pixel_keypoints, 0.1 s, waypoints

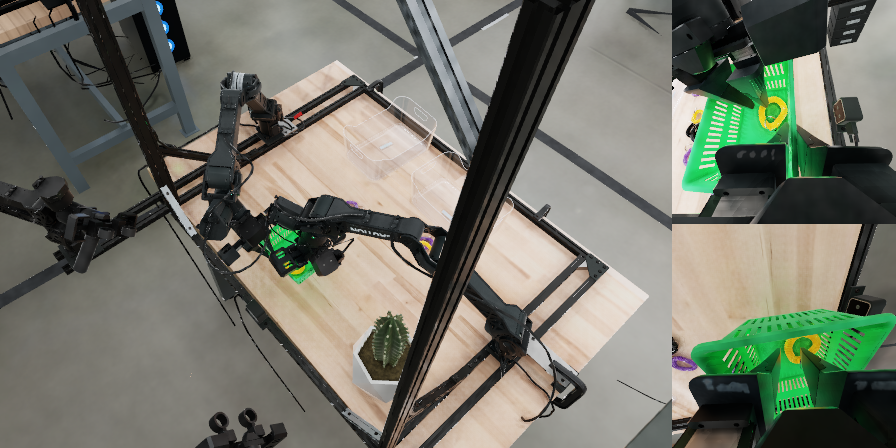R -84 83 1283, -25 43 87, -78 45 -44, 22. L -157 76 1272, 56 72 42, -72 67 -18, 4. Camera 1223, 0 -56 -83

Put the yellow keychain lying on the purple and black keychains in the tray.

R477521499475543500458558497 L405493500433550500438543499
